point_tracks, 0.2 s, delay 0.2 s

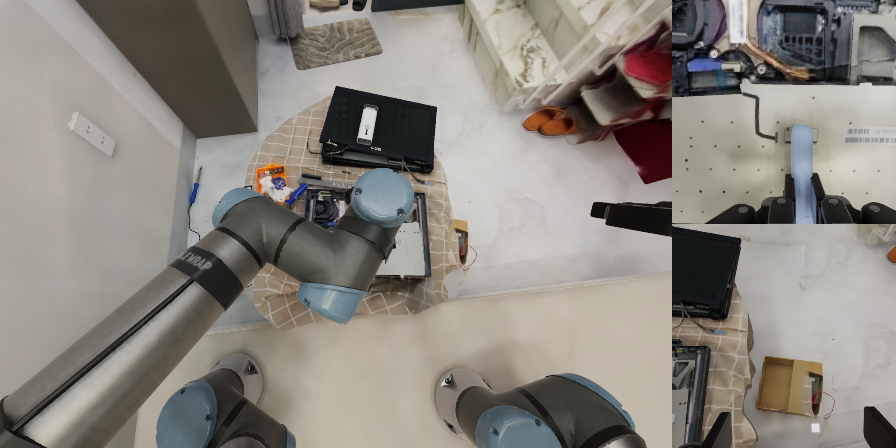R 407 -20 325, 6 -21 98, 100 3 -5, 87. L 65 66 576, 3 33 95, 100 -2 -2, 14. Camera 628, -3 -32 -95
0: (783.1, 228.8, 0.208)
1: (586.6, 208.5, 0.328)
2: (667.8, 210.4, 0.323)
10: (367.2, 237.6, 0.463)
11: (369.2, 250.5, 0.576)
12: (355.6, 250.7, 0.577)

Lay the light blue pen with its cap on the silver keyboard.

0: (783.1, 228.8, 0.208)
1: (586.3, 208.5, 0.328)
2: (668.0, 210.4, 0.323)
10: (367.2, 238.5, 0.477)
11: (366.5, 250.9, 0.590)
12: (358.6, 251.0, 0.591)
